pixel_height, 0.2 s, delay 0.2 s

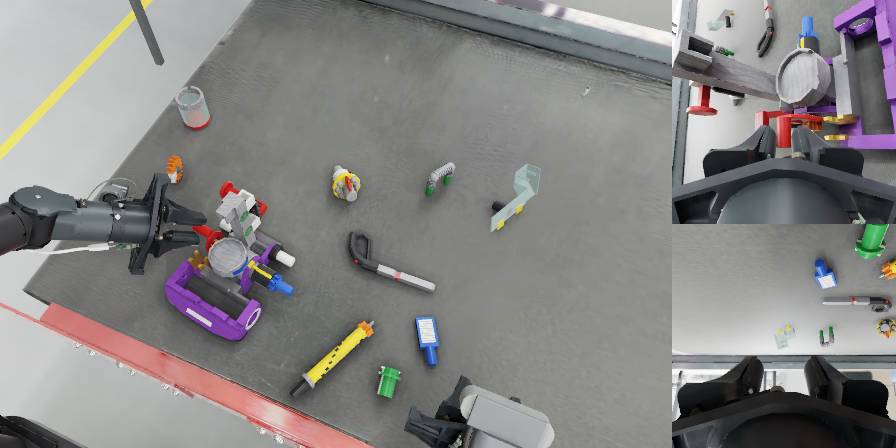R 175 581 95, 31 56 76, -92 0 38, 37. L -227 666 371, 74 62 27, -37 71 -60, 14. Camera 760, 0 87 49, 100 0 0

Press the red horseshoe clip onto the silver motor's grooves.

R487401179500500500499 L194230091500500500486
